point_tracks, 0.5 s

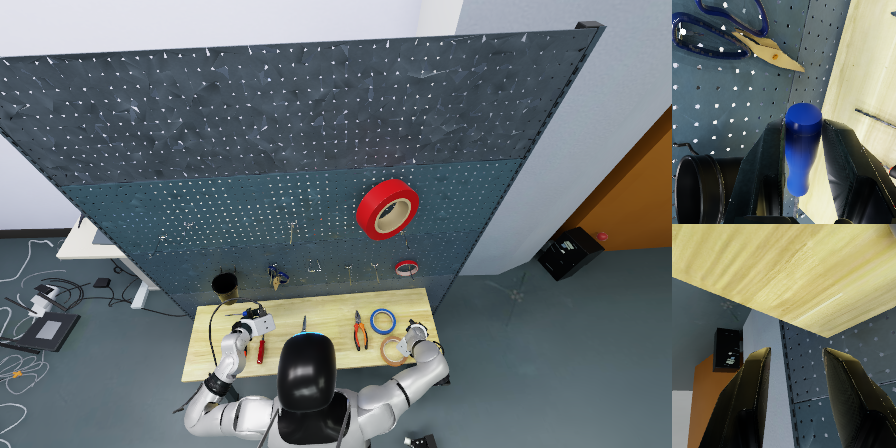R 307 384 1091, 33 14 93, -72 -60 35, 30. L -254 295 979, 16 -20 97, 26 95 15, 20. Camera 1198, -1 -63 -77
0: (416.9, 335.2, 0.980)
1: (425.1, 333.4, 1.083)
2: (413.9, 323.5, 1.100)
10: (242.1, 333.5, 0.863)
11: (260.8, 318.8, 0.982)
12: (257.1, 307.8, 0.976)

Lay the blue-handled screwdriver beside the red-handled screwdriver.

0: (416.8, 335.2, 0.980)
1: (425.1, 333.3, 1.083)
2: (413.9, 323.5, 1.100)
10: (254.4, 336.3, 0.901)
11: (266.6, 325.3, 1.021)
12: (267.4, 319.6, 1.020)
